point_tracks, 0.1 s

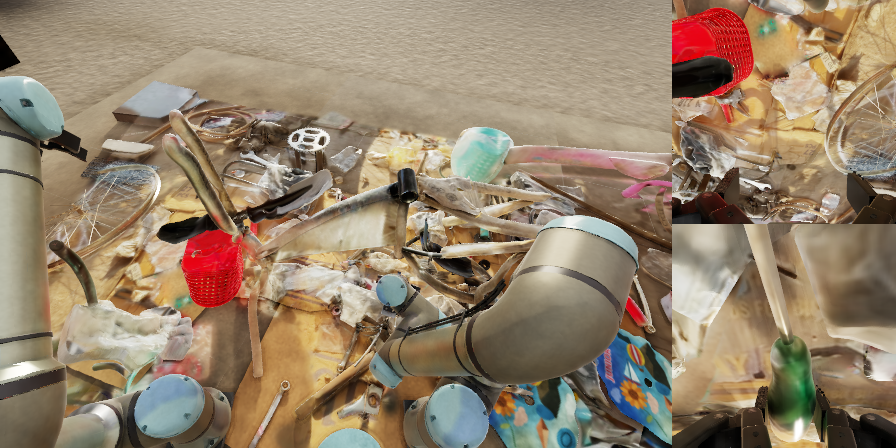R 214 202 1044, 25 13 96, -93 -25 28, 38. L -561 -141 636, 1 23 97, -100 -2 1, 88. Camera 960, 1 -65 -76
0: (397.2, 286.0, 0.929)
1: (407.9, 286.4, 1.037)
2: (391.0, 281.2, 1.052)
10: (1.1, 123.8, 0.519)
11: (37.1, 154.9, 0.636)
12: (88.9, 156.0, 0.635)

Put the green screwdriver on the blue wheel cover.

0: (395.1, 286.0, 0.905)
1: (401.7, 285.5, 1.015)
2: (395.6, 283.7, 1.022)
